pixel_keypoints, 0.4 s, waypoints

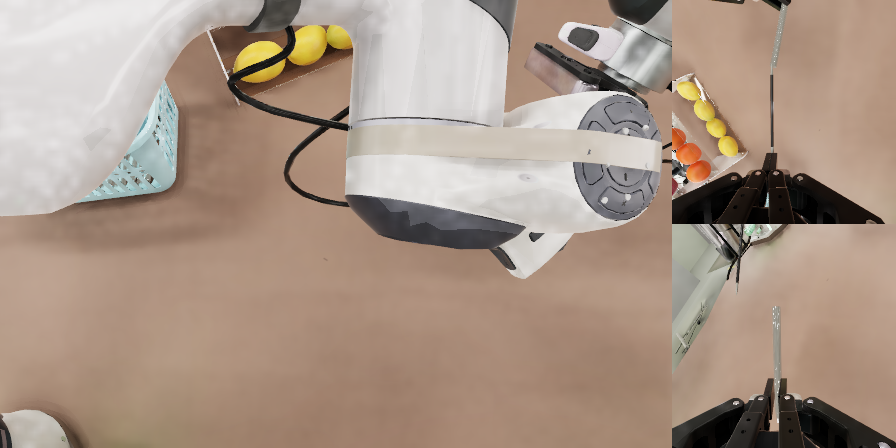R 254 -27 780, -41 79 46, -19 -57 80, 8. L 79 -45 678, -22 -3 98, -9 100 1, 2. Camera 851, -12 -40 -91

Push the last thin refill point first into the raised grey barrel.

R741338503686467501679454493 L617439527554415507558393504
